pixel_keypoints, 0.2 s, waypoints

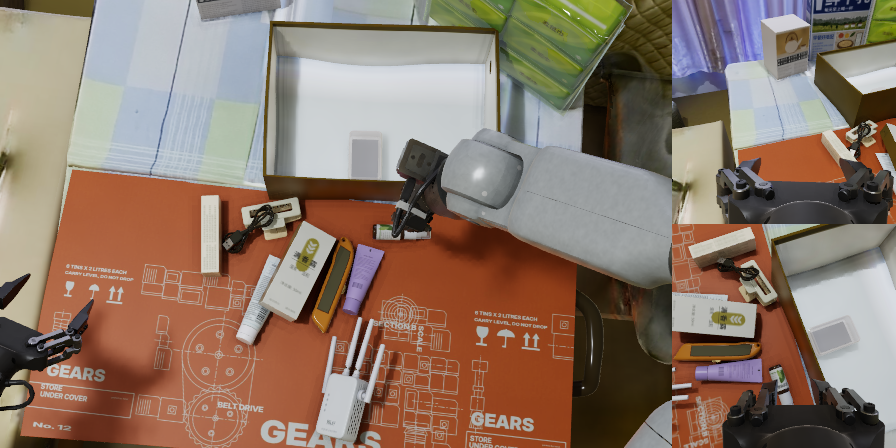R 90 -28 1242, -24 8 97, 35 -92 16, 40. L -348 84 1124, 30 -56 77, 93 36 -10, 89. Camera 1329, 0 -26 -97

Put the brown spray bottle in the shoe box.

R601470525568516523573459522
